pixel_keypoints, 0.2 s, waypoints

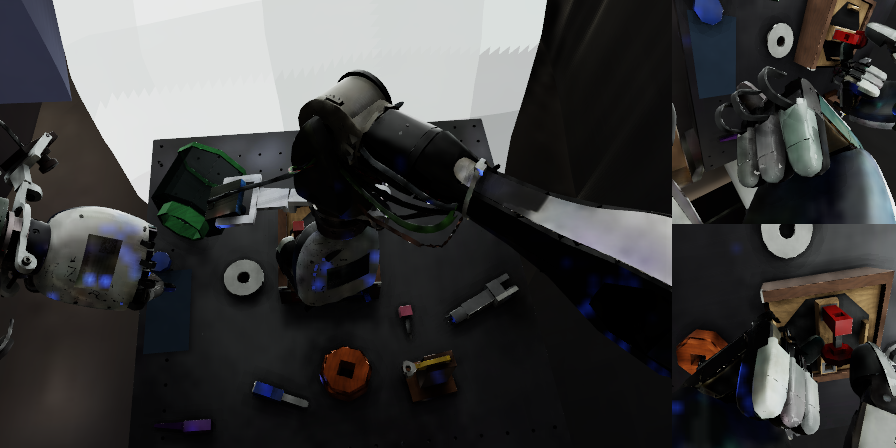R -15 7 703, 27 -21 94, -5 -98 -20, 25, tips 41 95 66, 43 44 72, 23 74 2, 36 73 -13, 47 71 -29. L -248 56 642, -15 50 85, 99 2 17, 51, tips 34 -110 78, 31 -32 82, 25 -73 17, 41 -70 5, 56 -67 -8. Camera 690, 0 -50 -86

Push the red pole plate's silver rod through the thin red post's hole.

R450548500485521496484498503t500501500i500499500 L255492500308575499245574500t500500500i500500500
